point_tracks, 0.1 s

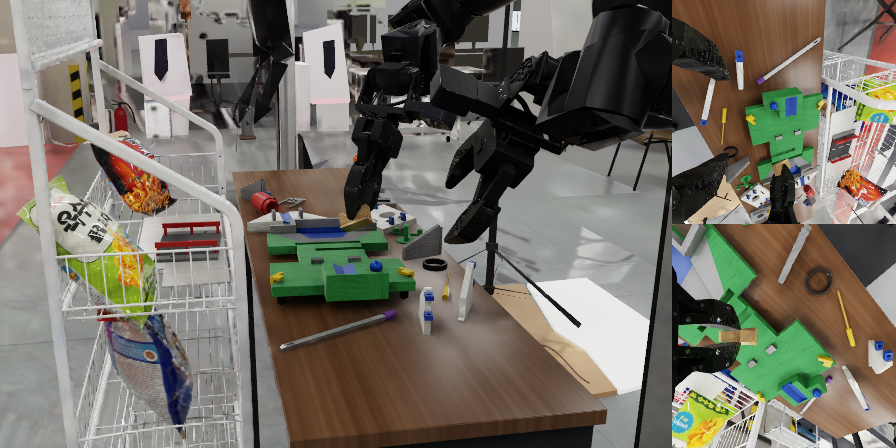R 32 -16 1221, -29 94 -17, -47 -30 -83, 16. L 146 -7 984, -42 60 69, 10 -72 69, 92. Camera 438, 0 -96 -29
0: (374.9, 148.7, 1.242)
1: (359.8, 217.5, 1.235)
2: (350.4, 211.0, 1.206)
10: (493.2, 161.2, 0.902)
11: (443.2, 190.7, 1.023)
12: (443.2, 249.4, 0.946)

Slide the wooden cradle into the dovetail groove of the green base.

0: (383.2, 147.2, 1.234)
1: (363.6, 214.8, 1.229)
2: (359.7, 212.0, 1.211)
10: (493.1, 161.1, 0.902)
11: (443.1, 190.6, 1.023)
12: (443.1, 249.3, 0.946)
